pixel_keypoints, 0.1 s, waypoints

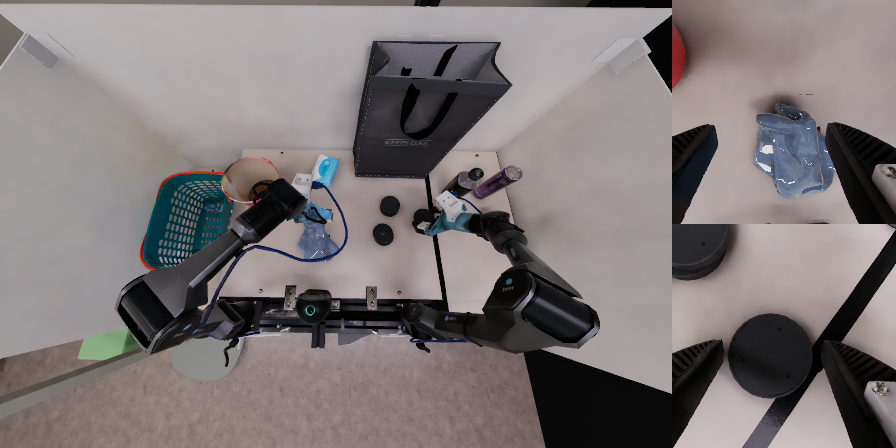R 338 -27 711, -30 -13 95, 82 -55 18, 86. L -91 -26 607, 4 9 100, 99 14 -5, 93. Camera 690, 0 -28 -96

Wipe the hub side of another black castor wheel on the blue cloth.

R617495501579500501598479499 L470488566494500555458494550
